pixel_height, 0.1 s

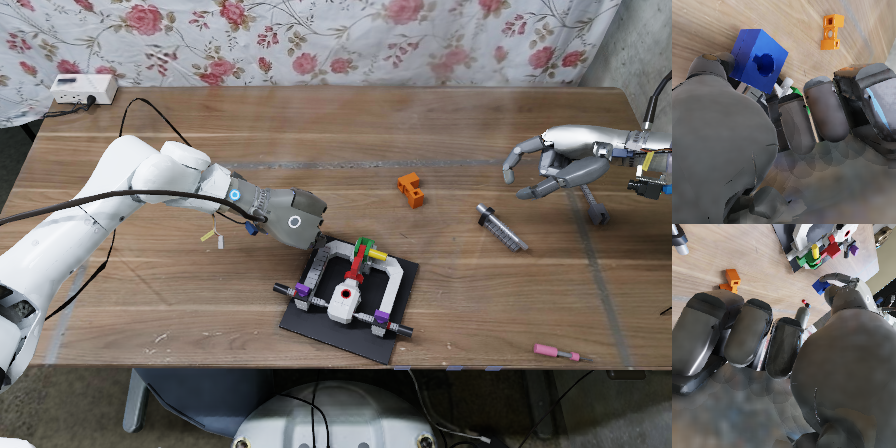R 280 604 464, -66 68 -32, 23 -23 -95, 24, tips -50 -137 238, -48 -169 237, -18 -133 140, 0 -134 138, 15 -145 126. L -64 766 488, 10 79 61, 99 -5 -10, 34, tips -63 142 220, -64 187 220, -27 150 121, -12 153 121, 8 162 108. Camera 866, 0 84 55, 100 0 0

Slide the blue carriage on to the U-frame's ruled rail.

R516187262500500500503t500499500i500500500l500500500 L313229089499511501466i500499500m500500500r500500500
